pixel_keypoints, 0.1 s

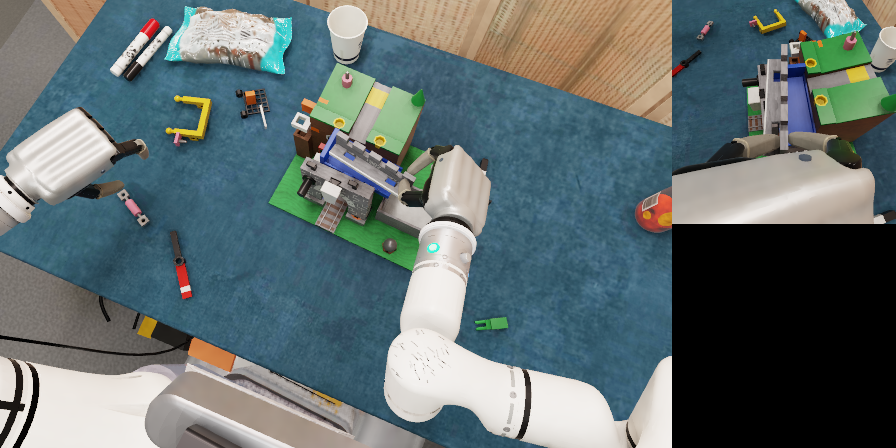R 98 -64 617, -60 -18 78, 56 -79 25, 6, tips -4 81 122, -1 113 128, -9 86 77, -27 86 72, -46 90 69. L -295 -77 633, 28 4 96, 69 -70 -17, 47, tips -2 62 136, -1 131 143, 10 86 85, 28 87 81, 46 93 78. Camera 767, 0 -30 -95

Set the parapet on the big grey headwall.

R604424535534431528540414527t500500500i500500500m500500500 L221396500311391499279447501t500500500i500500500l500500500
